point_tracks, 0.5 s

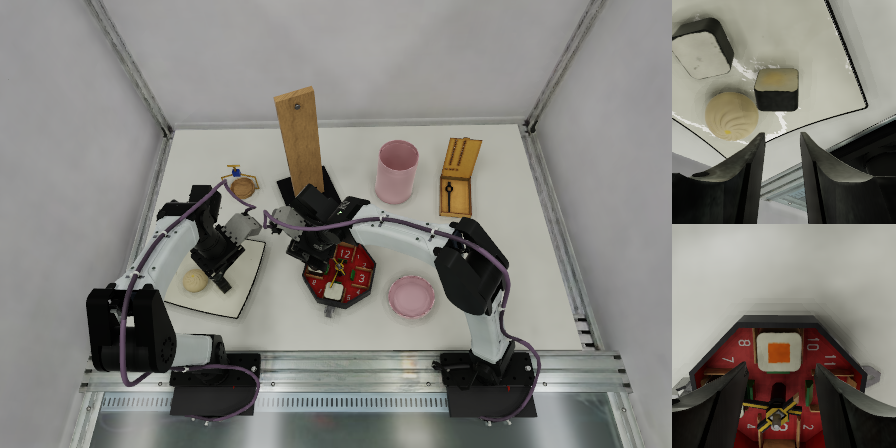R -49 76 962, -46 33 83, 25 -84 48, 50. L -284 113 947, 10 45 89, 70 60 -38, 27. Camera 970, -3 -49 -87
0: (338.7, 241.2, 0.863)
1: (311.4, 269.1, 0.945)
2: (319.5, 243.2, 0.979)
10: (194.7, 252.2, 0.841)
11: (221.3, 278.3, 0.938)
12: (209.7, 265.4, 0.956)

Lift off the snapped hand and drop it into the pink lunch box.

0: (344.5, 234.4, 0.805)
1: (321.8, 258.7, 0.905)
2: (344.1, 239.6, 0.929)
10: (194.7, 252.2, 0.841)
11: (221.4, 278.3, 0.938)
12: (209.7, 265.3, 0.956)
